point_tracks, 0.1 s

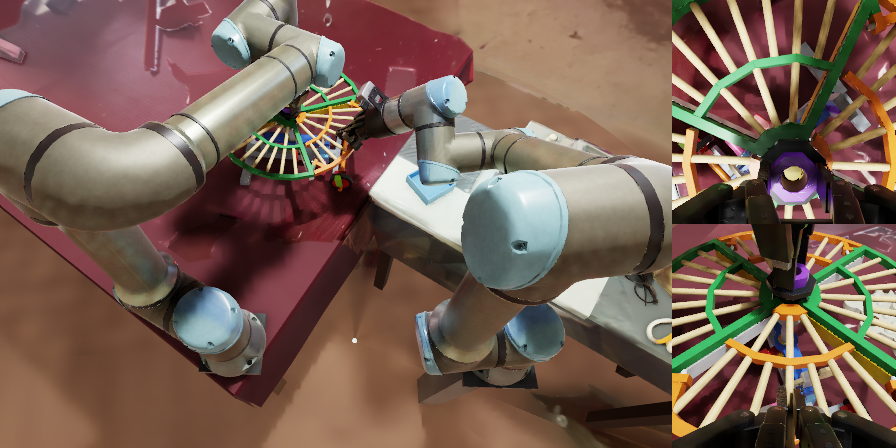R 18 -220 998, -62 3 78, 43 -82 37, 8. L -116 -294 998, -3 43 90, -68 -67 30, 39. Camera 975, -1 -47 -88
0: (378.2, 121.9, 0.904)
1: (341.0, 137.4, 0.993)
2: (345.8, 128.9, 1.003)
10: (283.7, 63.9, 0.889)
11: (280.2, 95.6, 1.007)
12: (296.1, 109.8, 0.989)

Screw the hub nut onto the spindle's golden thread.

0: (378.2, 121.8, 0.904)
1: (341.7, 136.2, 0.994)
2: (345.1, 130.0, 1.002)
10: (283.5, 64.4, 0.891)
11: (281.8, 95.1, 1.009)
12: (294.6, 111.1, 0.988)
